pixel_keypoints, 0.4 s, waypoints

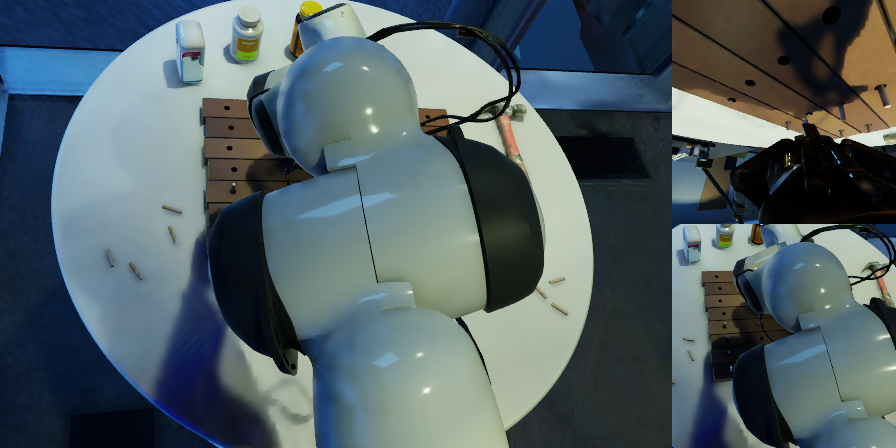R 108 2 961, 37 80 47, 63 -59 51, 4. Camera 850, 21 -48 -85

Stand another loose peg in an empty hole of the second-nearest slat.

R543405507566508510572496507
